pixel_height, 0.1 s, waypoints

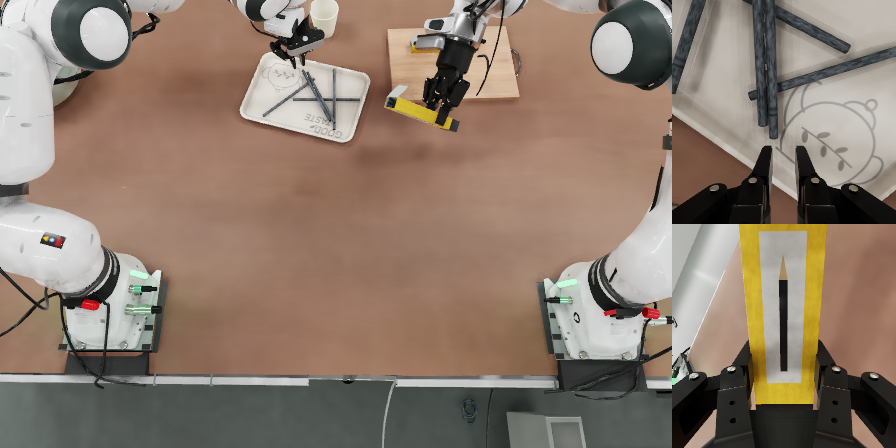R 219 915 602, -30 49 -82, -43 70 57, 45. L -112 984 828, -2 100 0, -91 -2 -41, 20. Camera 1028, -1 94 35, 100 1 0

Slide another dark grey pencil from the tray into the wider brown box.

R434119112500501500460 L300064037499499497499
